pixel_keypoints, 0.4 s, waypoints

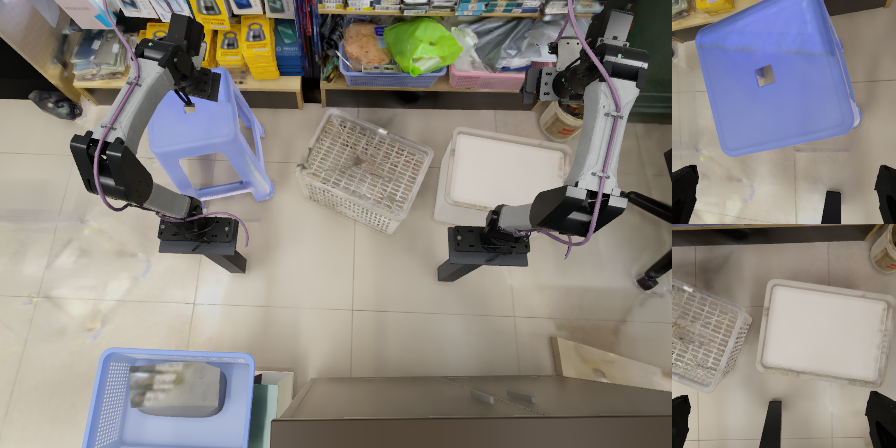R 466 -296 870, 3 -16 99, 100 3 -2, 90. L -362 -345 976, -23 -14 96, 96 14 25, 90. Camera 1507, -1 -29 -96

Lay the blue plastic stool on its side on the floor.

L418303677412318651379295610
